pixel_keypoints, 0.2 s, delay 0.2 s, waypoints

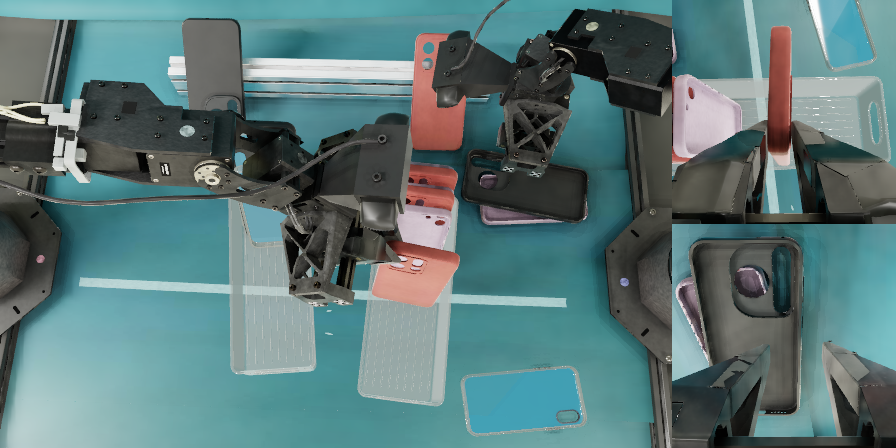R 225 -113 746, 2 28 96, 21 -94 27, 29. L 52 23 571, 68 39 63, -17 91 -37, 11. Camera 790, -2 -28 -96

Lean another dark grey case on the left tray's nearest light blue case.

R704292512674393508679337510 L478449568561538559562511552
